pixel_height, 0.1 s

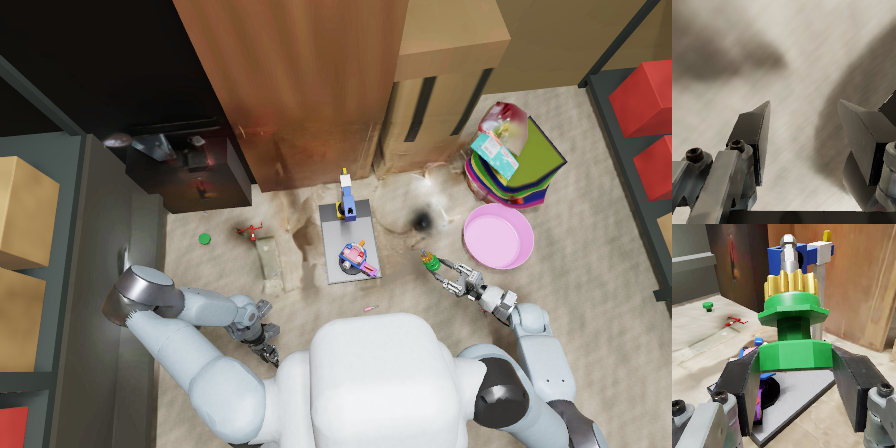R 280 1206 297, -80 18 58, 59 0 81, 42. L -234 1425 18, 20 86 -48, 83 -41 -38, 43. Camera 1493, -1 94 34, 100 1 0

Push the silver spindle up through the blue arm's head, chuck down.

R434265287500500500486 L242369060496500521501
